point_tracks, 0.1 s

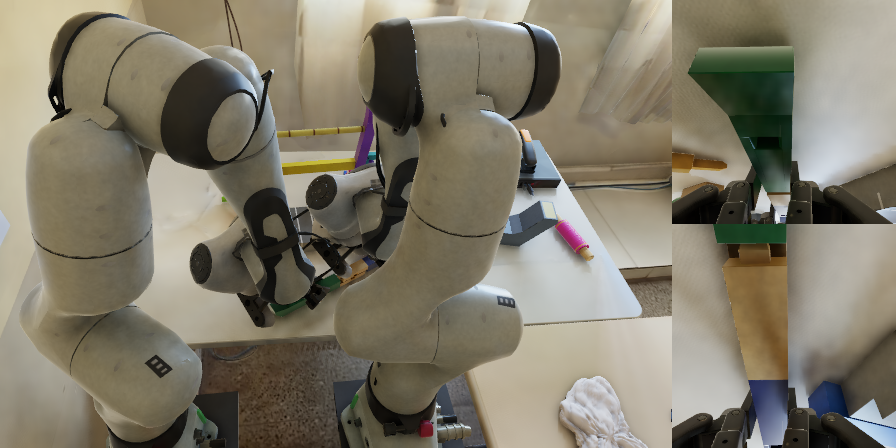R 101 79 1156, 36 38 85, -57 -63 52, 27. L -35 141 1084, 54 20 82, -56 -64 53, 27. Camera 922, 7 -67 -74
0: (362.5, 239.1, 1.054)
1: (384.0, 263.3, 1.144)
2: (372.0, 250.3, 1.169)
10: (287.6, 280.4, 0.986)
11: (315.2, 278.8, 1.096)
12: (326.3, 293.4, 1.071)

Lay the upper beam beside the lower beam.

0: (362.2, 239.6, 1.052)
1: (380.4, 260.3, 1.148)
2: (375.3, 254.7, 1.159)
10: (287.5, 280.4, 0.986)
11: (318.2, 282.9, 1.089)
12: (322.9, 289.2, 1.079)
